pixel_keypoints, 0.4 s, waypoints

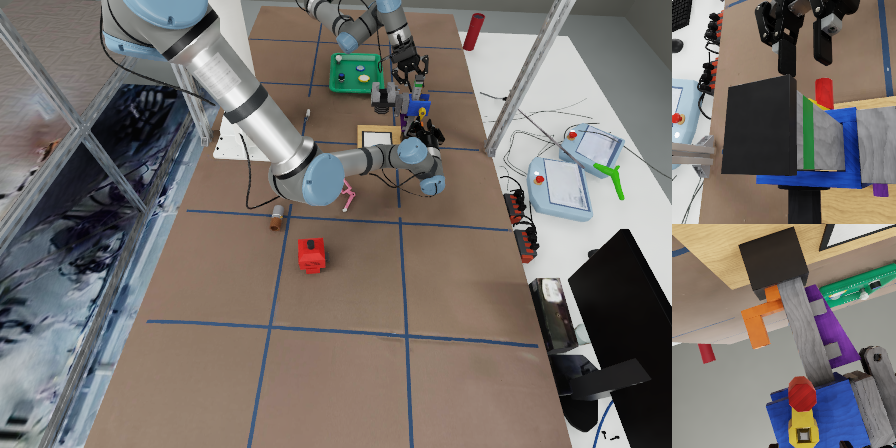R 317 -372 1245, 5 -82 57, -96 -21 -21, 42. L 305 -520 1299, 43 71 55, -89 23 40, 44. Camera 1005, 1 -57 -82

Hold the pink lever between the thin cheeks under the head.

R590384495595354496577346494 L569245495570297497589286493
